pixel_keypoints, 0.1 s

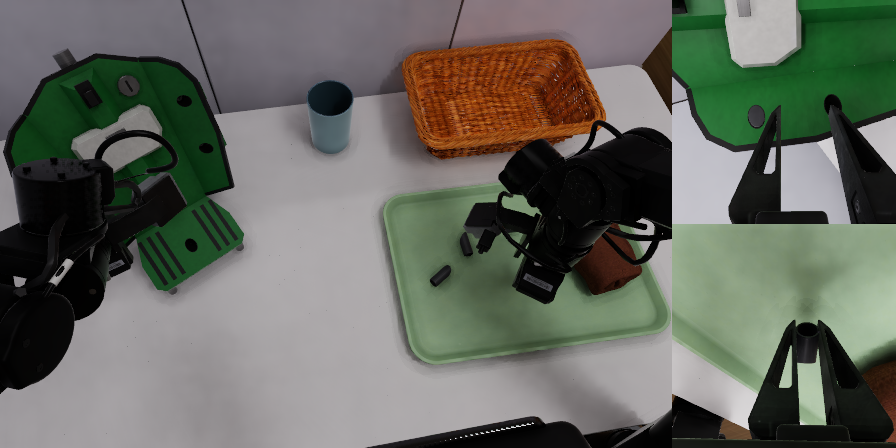R 273 75 660, 1 45 89, 49 -78 39, 12. L -288 -21 543, -33 -42 85, 31 80 52, 29. Camera 674, 0 -44 -90

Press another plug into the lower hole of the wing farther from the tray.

R732520466683579478690562470 L249566492284510498258454494
